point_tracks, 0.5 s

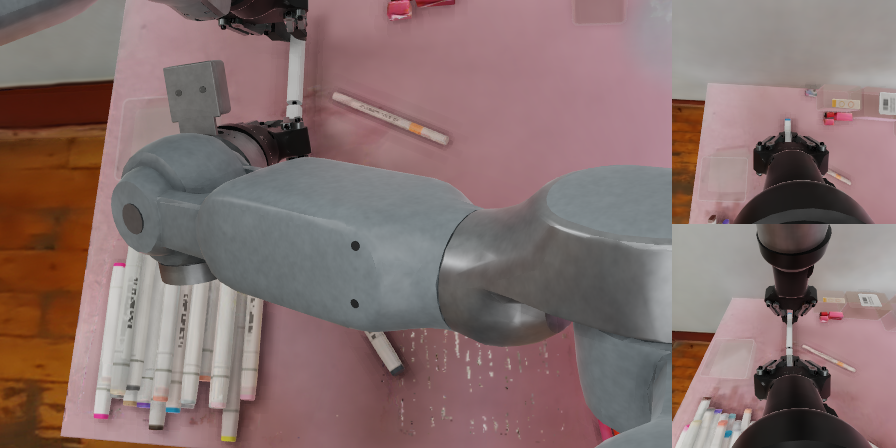R -44 -101 940, 23 -28 93, 96 -7 -26, 13. L -42 -197 968, 28 11 95, 96 -5 -28, 14. Camera 855, -28 -27 -92
0: (255.4, 149.4, 0.828)
1: (277.0, 126.7, 0.944)
2: (308.1, 123.5, 0.935)
10: (254.8, -3.4, 0.854)
11: (311.8, 34.4, 0.963)
12: (281.2, 37.8, 0.973)

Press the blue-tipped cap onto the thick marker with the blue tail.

0: (261.4, 147.7, 0.837)
1: (289.3, 121.8, 0.951)
2: (307.8, 120.2, 0.945)
10: (263.3, 10.8, 0.866)
11: (312.3, 49.4, 0.977)
12: (294.5, 51.2, 0.983)
